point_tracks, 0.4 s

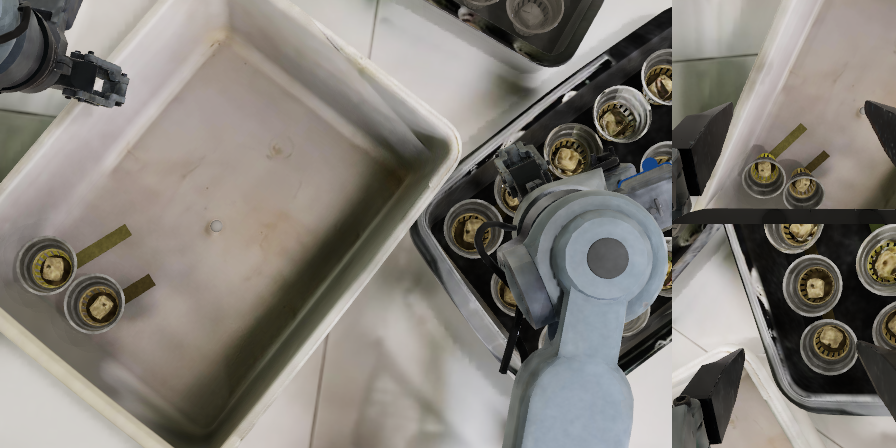R 174 -26 1038, -1 -16 99, 39 91 16, 68. L -237 -122 1009, 6 6 100, 98 20 -7, 77. Camera 1189, 0 -18 -98
0: (546.0, 216.3, 0.920)
1: (503.2, 153.2, 1.031)
2: (537.1, 238.6, 1.045)
10: (34.6, 63.8, 0.890)
11: (128.9, 100.5, 1.006)
12: (27.4, 80.8, 1.013)

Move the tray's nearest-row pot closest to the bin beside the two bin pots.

0: (549.2, 210.0, 0.943)
1: (501.1, 167.3, 1.061)
2: (510.9, 258.2, 1.062)
10: (20.5, 87.3, 0.889)
11: (109.8, 129.6, 1.006)
12: (6.8, 114.6, 1.009)
